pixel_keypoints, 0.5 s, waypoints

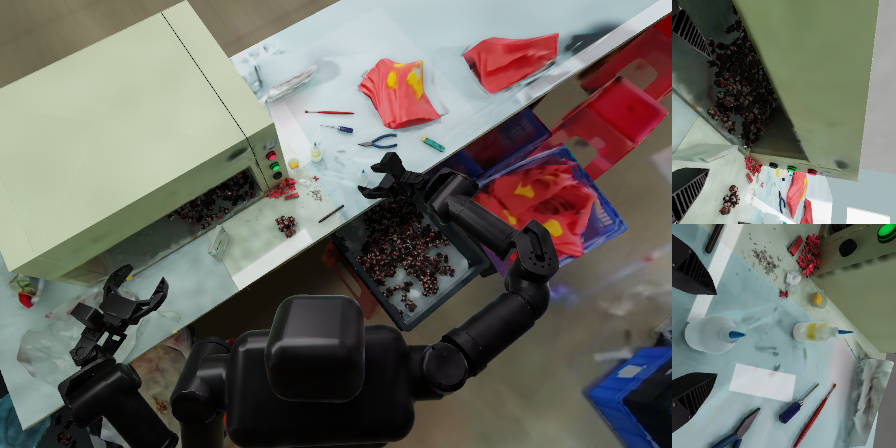R 96 -147 1173, -65 -20 73, 54 -80 26, 75. L -481 114 941, 32 -79 52, 94 31 -11, 94. Camera 1125, 0 -30 -95

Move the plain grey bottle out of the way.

R554439511520447511533418509
